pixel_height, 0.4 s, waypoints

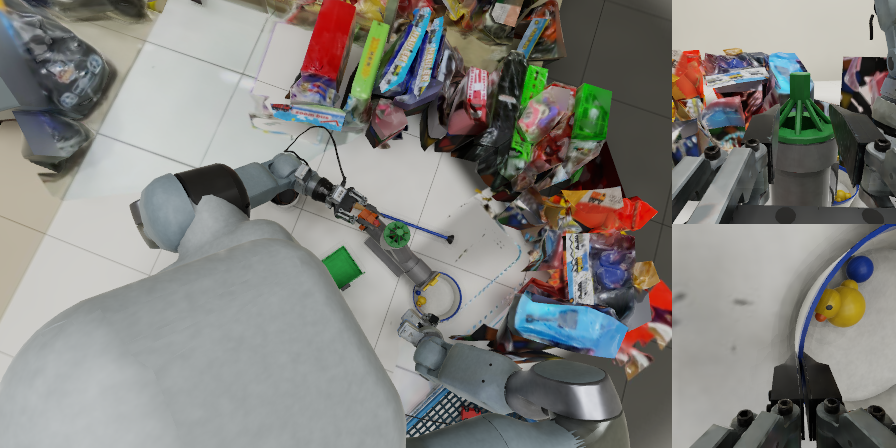R 286 1159 -109, 18 95 26, 54 -31 78, 3. L 112 904 157, 85 -12 -51, -51 0 -86, 33. Camera 1191, 0 99 16, 100 0 0

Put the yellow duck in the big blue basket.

R424316034499500502497 L378221287500500500501
